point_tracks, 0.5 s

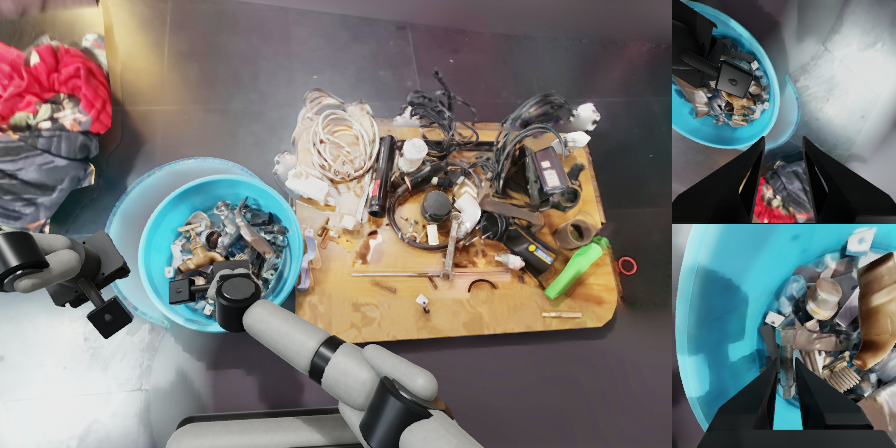R -210 147 860, -25 35 90, -14 -93 33, 21. L -361 90 684, -4 33 94, -79 57 -24, 44. Camera 891, 4 -33 -94
0: (233.5, 283.5, 0.752)
1: (232.2, 307.3, 0.853)
2: (230.9, 287.2, 0.867)
10: (68.7, 261.5, 0.571)
11: (91.1, 292.7, 0.676)
12: (127.9, 268.5, 0.691)

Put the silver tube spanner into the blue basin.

0: (232.2, 282.1, 0.749)
1: (231.2, 309.9, 0.848)
2: (229.4, 282.0, 0.867)
10: (68.5, 261.2, 0.571)
11: (90.5, 292.8, 0.676)
12: (128.1, 268.0, 0.691)
